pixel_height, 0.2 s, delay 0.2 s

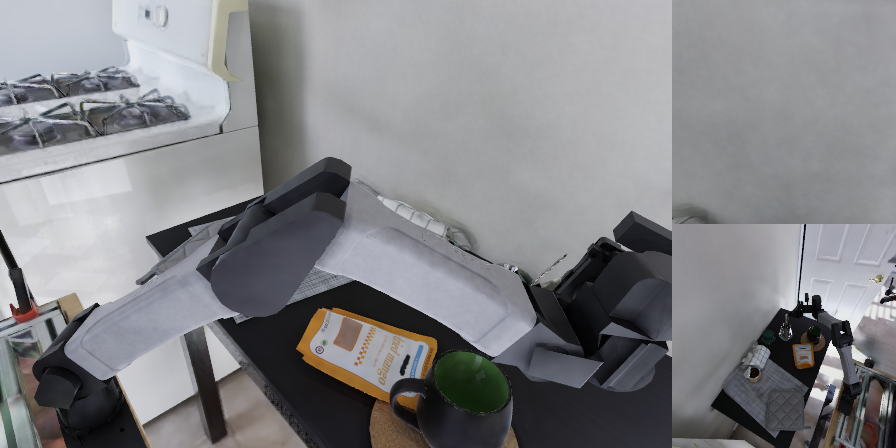R 317 348 412, 44 7 90, 84 32 -44, 21. Camera 510, 1 54 84, 100 -2 0

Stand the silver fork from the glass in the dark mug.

R575275162500501500499
